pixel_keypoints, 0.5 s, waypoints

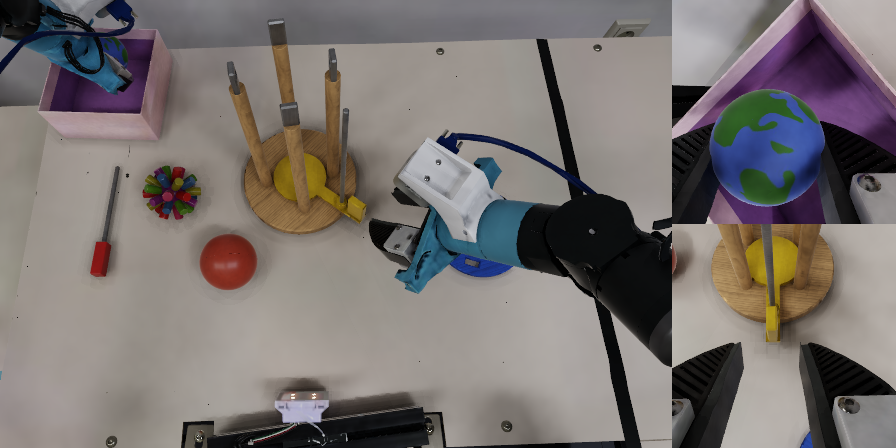R 67 -14 560, -54 -13 83, 59 -76 26, 40. L -334 -235 674, -2 -10 100, 71 70 8, 54. Camera 622, 1 -33 -94

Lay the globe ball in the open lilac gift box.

R634502500541513499570452501 L229233530283280523267256528
